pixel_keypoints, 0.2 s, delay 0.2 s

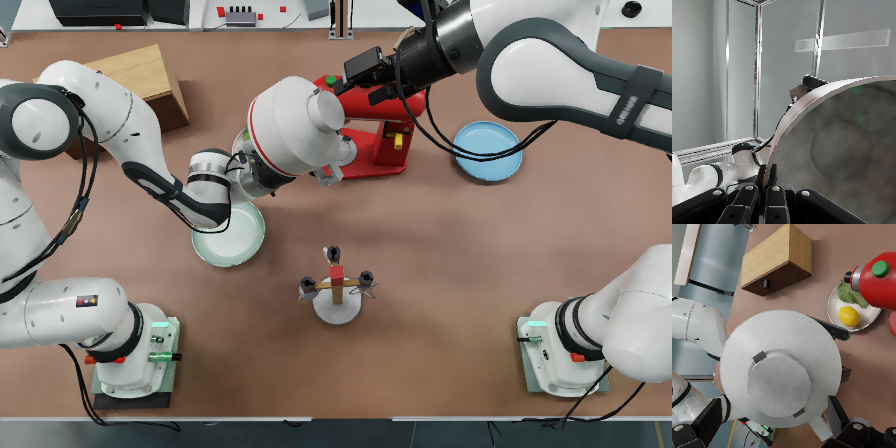R 27 -212 663, -73 19 66, 66 -3 75, 88. L -26 -152 817, 74 -20 -65, -67 -30 -68, 4. Camera 1058, -1 -36 -93

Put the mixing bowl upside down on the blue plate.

R565277529483312522526330526 L449415500484386503490392497
